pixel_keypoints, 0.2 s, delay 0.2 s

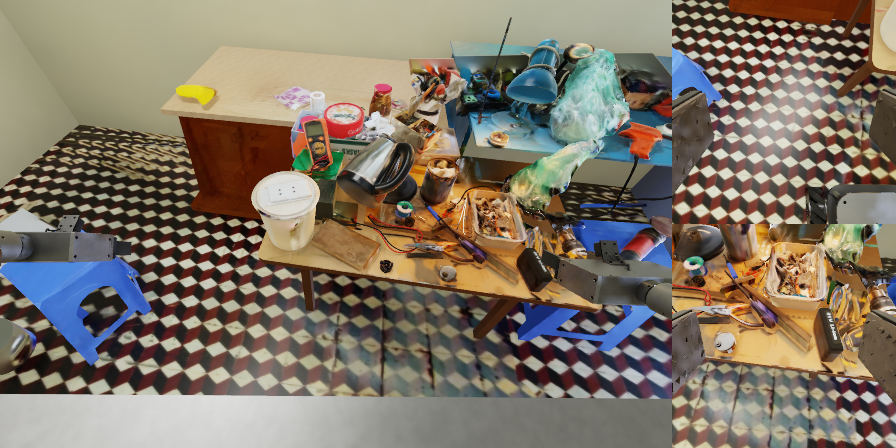R 452 66 617, 2 -19 98, 100 3 -2, 78. L -447 47 613, -1 9 100, 100 0 1, 78. Base. Camera 800, 1 -64 -77

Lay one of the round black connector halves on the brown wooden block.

R785585500707550500758552500 L213535500294536500243536500 B512516519
